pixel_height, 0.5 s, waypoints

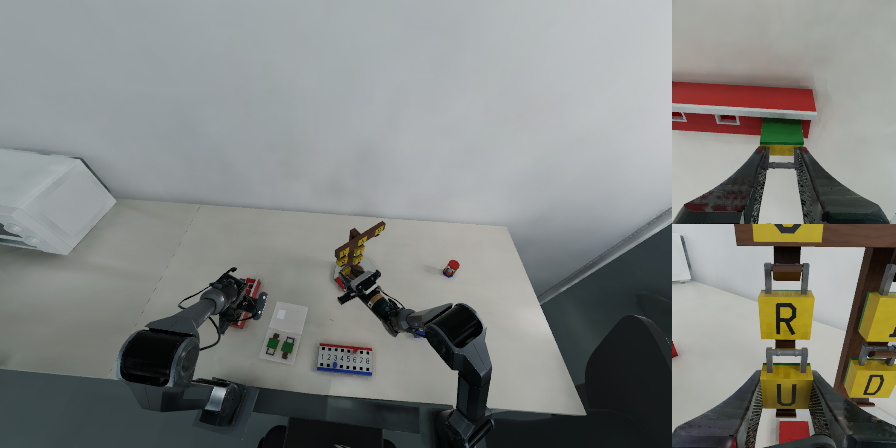R 53 789 433, -60 17 78, 80 0 61, 33. L -305 836 317, -26 96 10, -17 6 -98, 26. Camera 917, 2 78 63, 100 -2 0

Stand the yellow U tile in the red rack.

R349280119500499494490 L234312072495501499490
